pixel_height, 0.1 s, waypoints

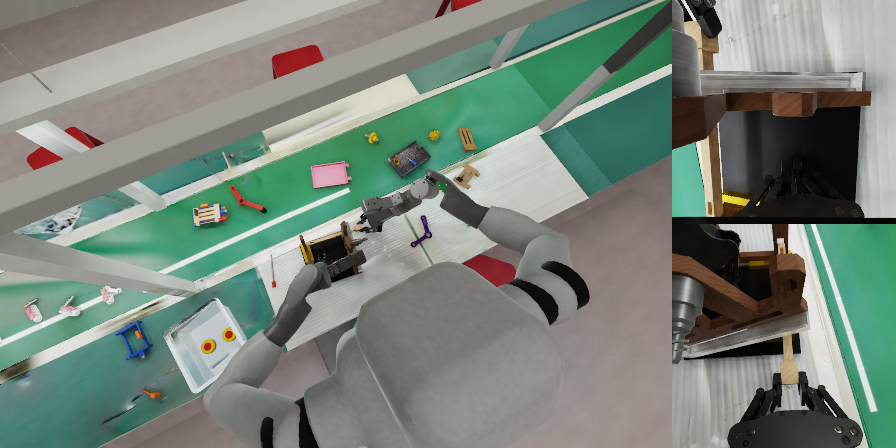R 88 962 285, -68 70 -23, -32 0 95, 18. L -18 993 167, 16 93 34, 37 26 -89, 4. Camera 1014, 0 96 29, 100 0 0

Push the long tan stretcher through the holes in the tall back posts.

R360227052500501499495 L329264016499500501502
